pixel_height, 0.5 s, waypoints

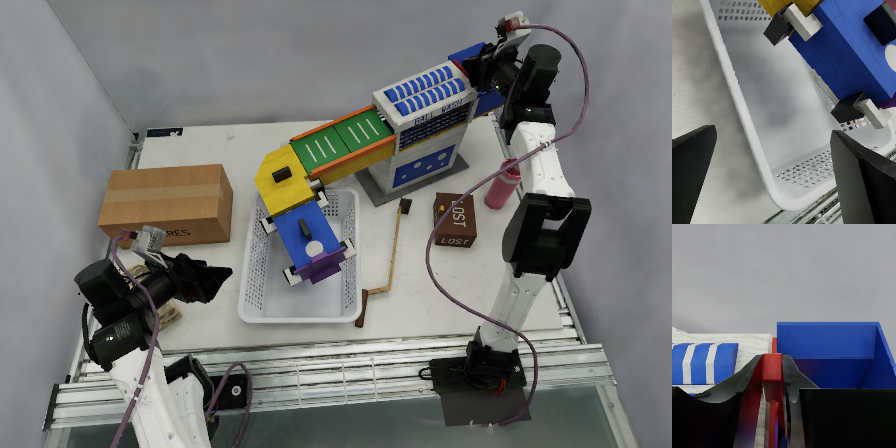R 297 586 773, -43 0 90, 90 -7 43, 14. L -256 718 327, 55 26 80, 79 -48 -39, 83. Camera 932, -1 86 51, 100 1 0

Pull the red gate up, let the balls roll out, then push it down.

R478031423511499498493 L211267213500500500501
